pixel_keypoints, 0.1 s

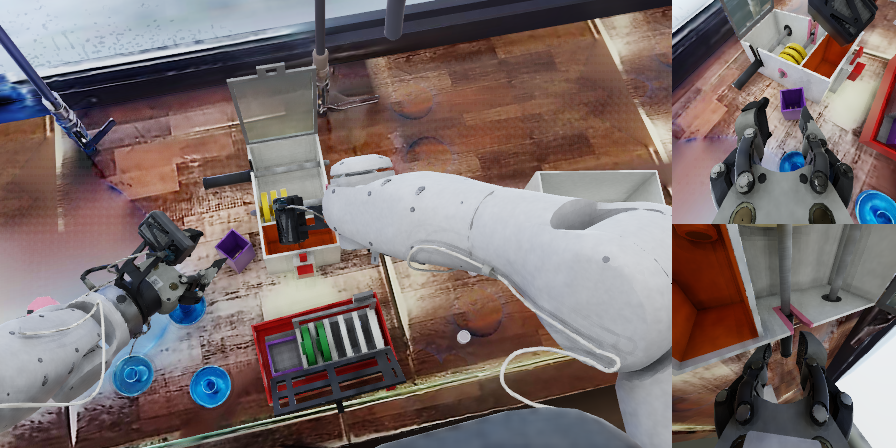R 28 -43 925, -4 -7 100, -17 -98 -7, 35. L -188 42 864, 57 -46 68, 72 67 -15, 39. Camera 898, 0 -38 -92

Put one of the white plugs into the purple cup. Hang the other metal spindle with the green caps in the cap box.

R528467457525492463519434462 L313576481386541497363500492
